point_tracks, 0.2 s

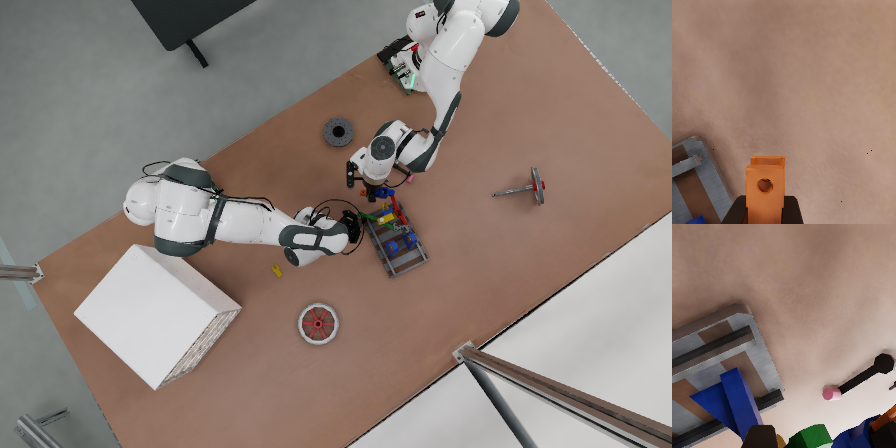R 97 -13 1384, 66 -31 68, -23 -95 -21, 0. L 121 -117 1389, -3 26 96, 0 -97 26, 18. Camera 1466, -1 -18 -98
0: (341.3, 231.3, 1.302)
1: (363.2, 223.1, 1.387)
2: (362.0, 217.9, 1.382)
10: (373.2, 179.9, 1.273)
11: (369.0, 187.2, 1.394)
12: (369.3, 197.1, 1.384)

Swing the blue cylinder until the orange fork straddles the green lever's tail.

0: (345.6, 226.3, 1.306)
1: (367.2, 218.1, 1.390)
2: (366.0, 212.9, 1.386)
10: (376.0, 181.8, 1.274)
11: (371.5, 189.7, 1.393)
12: (371.6, 195.0, 1.389)
